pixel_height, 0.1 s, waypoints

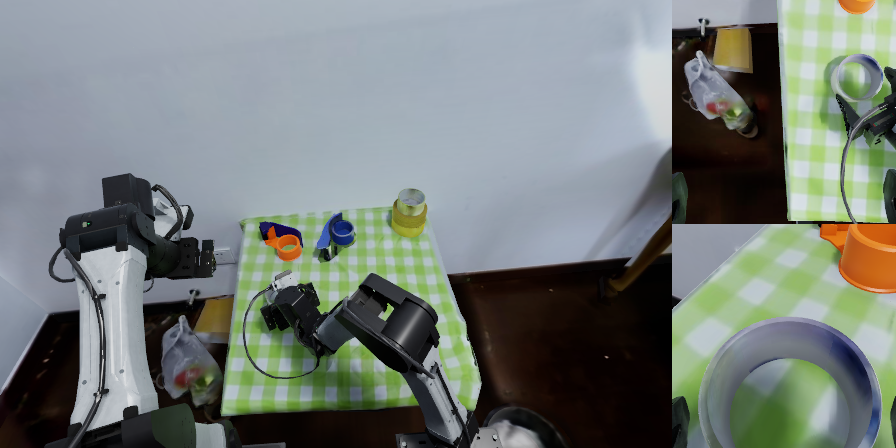R -169 785 482, -47 47 75, 85 1 53, 97. L -306 513 386, -4 89 45, 100 1 7, 97. Camera 829, -3 72 69, 100 4 0

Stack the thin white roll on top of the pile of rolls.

R282295035501498500501 L186267316500500500501
